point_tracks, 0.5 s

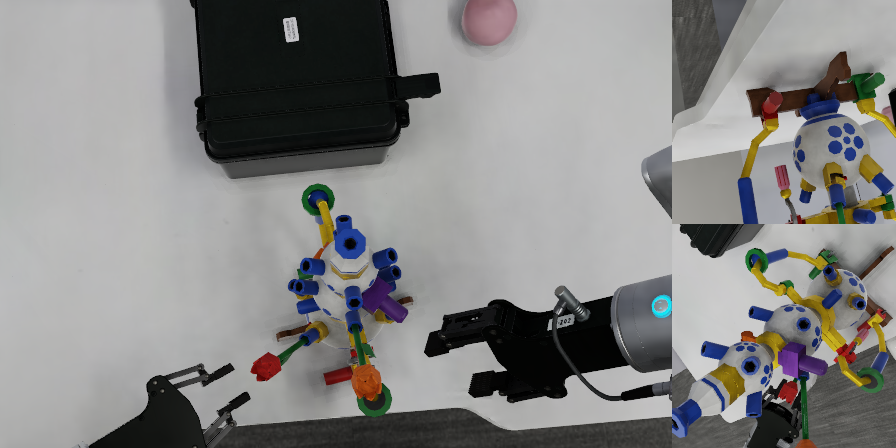R 100 105 639, -69 27 67, 66 62 42, 52. L -106 159 812, 82 -46 34, -51 -86 5, 27. Camera 977, 0 -27 -96
0: (611.5, 333.0, 0.558)
1: (439.0, 335.9, 0.624)
2: (495.3, 388.2, 0.654)
10: (113.2, 458.5, 0.771)
11: (214.2, 367.9, 0.813)
12: (238.7, 410.6, 0.811)

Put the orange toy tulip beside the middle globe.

done
